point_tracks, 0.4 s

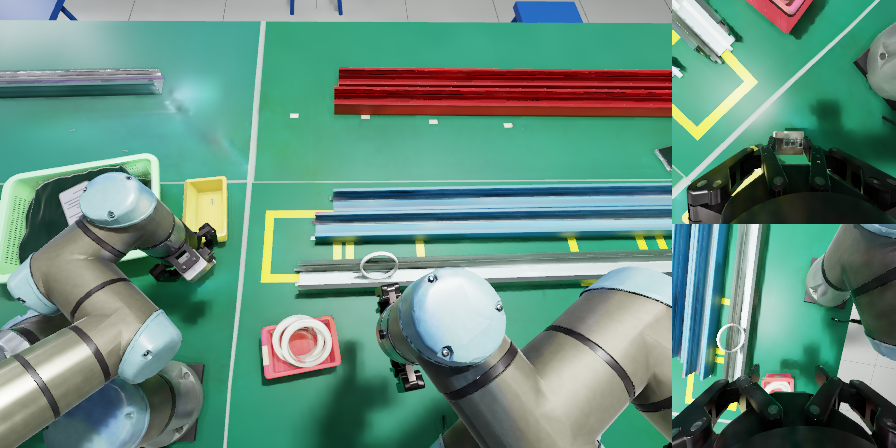R 87 189 547, -2 38 92, 18 91 -37, 88. L -294 85 715, -2 38 92, -67 68 -29, 49. Camera 755, 2 -38 -93
0: (404.1, 332.8, 0.437)
1: (381.4, 306.1, 0.568)
2: (397.1, 373.9, 0.527)
10: (176.0, 245.4, 0.604)
11: (186.9, 274.9, 0.705)
12: (212.2, 252.2, 0.725)

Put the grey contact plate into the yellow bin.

0: (404.2, 332.9, 0.436)
1: (381.5, 306.0, 0.567)
2: (397.1, 373.8, 0.527)
10: (172.5, 198.4, 0.602)
11: (195.0, 229.8, 0.707)
12: (198.9, 217.6, 0.718)
